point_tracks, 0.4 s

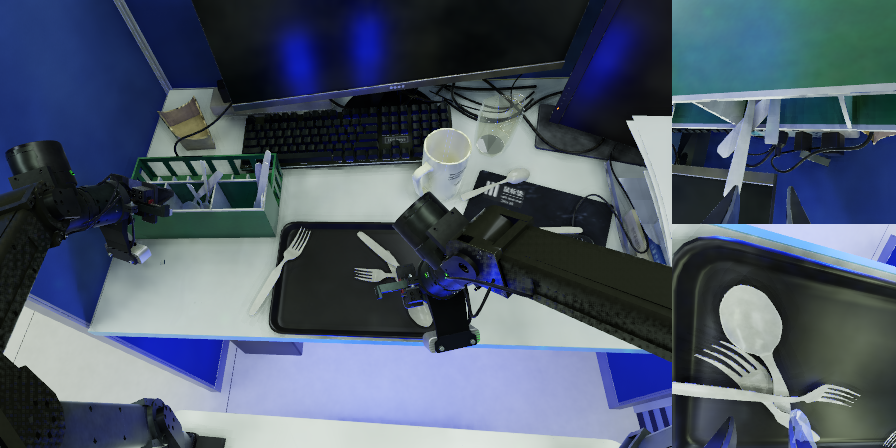R 132 100 674, -9 32 94, -98 16 -15, 24. L -285 -53 709, 40 -22 89, -91 -23 35, 23. Camera 723, -9 -49 -87
0: (445.9, 271.5, 0.561)
1: (433.5, 285.5, 0.678)
2: (406.9, 290.7, 0.671)
10: (96.9, 204.5, 0.602)
11: (152.2, 189.0, 0.716)
12: (172.3, 194.4, 0.701)

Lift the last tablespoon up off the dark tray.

0: (434.0, 268.7, 0.568)
1: (426.0, 279.1, 0.685)
2: (401.3, 288.4, 0.679)
10: (97.0, 204.5, 0.602)
11: (152.1, 189.0, 0.716)
12: (172.5, 194.4, 0.701)
